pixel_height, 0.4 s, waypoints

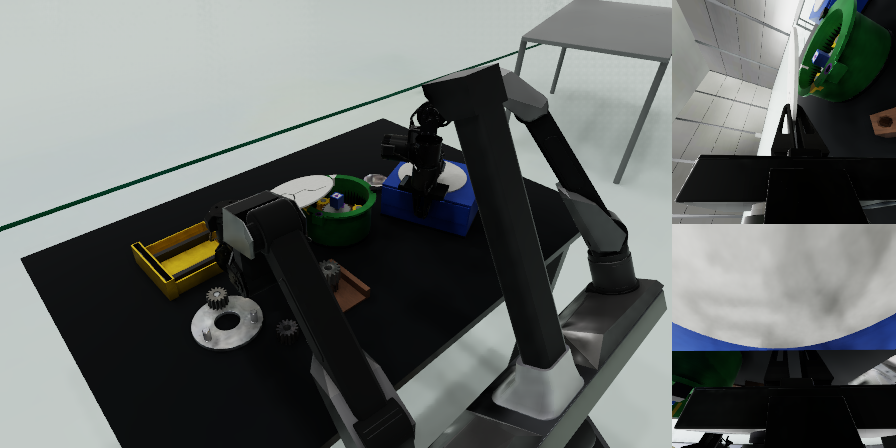R 201 639 927, 2 100 6, 89 0 -45, 12. L -112 549 816, 42 1 91, 28 95 -14, 4. Camera 694, 0 59 81, 100 0 0

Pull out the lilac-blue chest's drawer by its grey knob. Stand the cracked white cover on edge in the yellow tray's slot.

R421213055500500500488 L261201173492476478496
